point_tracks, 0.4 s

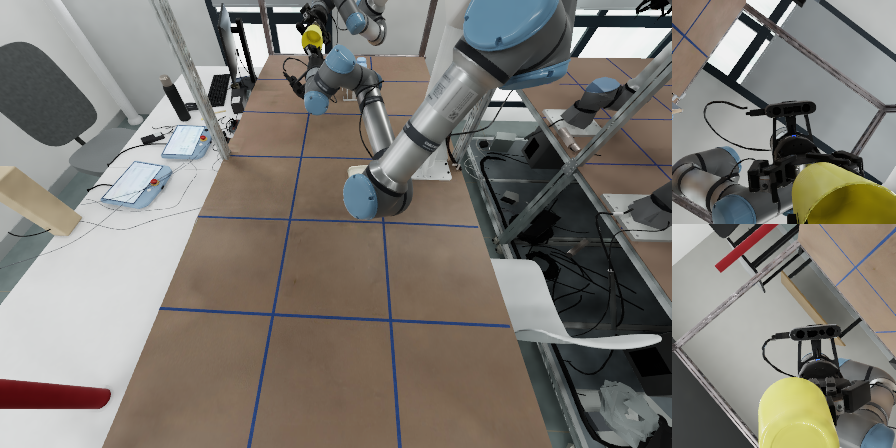R -80 -724 993, -4 82 -58, 65 46 61, 87. L -65 -637 969, -1 -86 50, -58 -40 -71, 3. Camera 914, -1 -58 -82
0: (317.6, 20.5, 1.062)
1: (304.6, 18.9, 0.961)
2: (324.5, 44.7, 1.026)
10: (317.7, 69.4, 0.908)
11: (316.4, 48.1, 0.961)
12: (320.4, 53.6, 0.977)

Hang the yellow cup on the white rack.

0: (317.2, 22.3, 1.051)
1: (304.0, 20.9, 0.949)
2: (324.2, 46.9, 1.014)
10: (317.6, 69.8, 0.909)
11: (316.5, 48.9, 0.962)
12: (320.0, 53.6, 0.976)
